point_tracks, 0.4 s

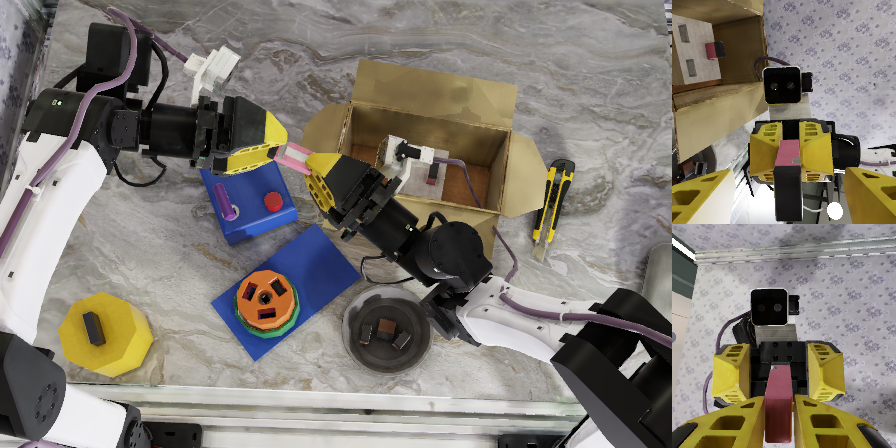R -25 -67 725, -78 -63 -6, -26 23 94, 13. L -73 -90 717, 96 10 27, 29 -20 -94, 54. Camera 935, -2 -35 -94
0: (394.6, 231.2, 0.732)
1: (317.5, 161.5, 0.710)
2: (311.1, 170.6, 0.741)
10: (163.0, 130.5, 0.684)
11: (278.2, 134.4, 0.682)
12: (265.8, 154.9, 0.751)

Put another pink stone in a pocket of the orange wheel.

0: (394.5, 231.1, 0.732)
1: (316.1, 163.2, 0.716)
2: (312.2, 168.7, 0.734)
10: (163.4, 130.8, 0.685)
11: (273.5, 142.8, 0.709)
12: (270.2, 148.5, 0.727)
